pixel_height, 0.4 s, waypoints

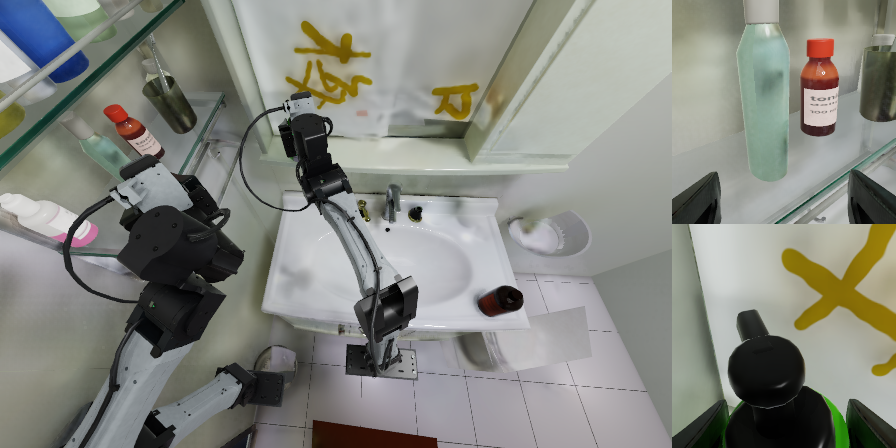R -108 370 518, -29 6 95, 96 0 29, 56. L -301 286 235, -75 -3 66, 66 2 75, 64. Camera 828, -3 86 50, 100 4 0

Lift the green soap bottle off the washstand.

R300123448498503499462 L155191542500500500501
